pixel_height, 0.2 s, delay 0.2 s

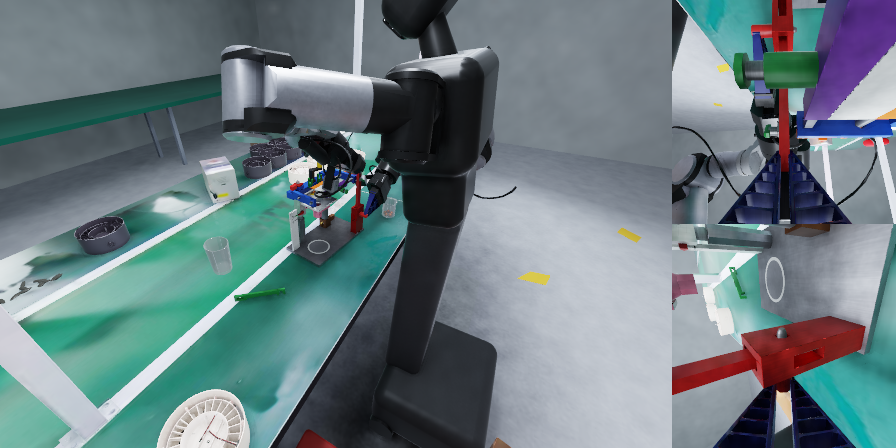R 106 555 884, -53 50 -69, 30 87 40, 14. L 71 400 888, 43 70 57, -79 0 61, 9. Camera 644, 0 56 83, 100 0 0

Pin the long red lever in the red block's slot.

R366213089500501501515 L358172245500500500497
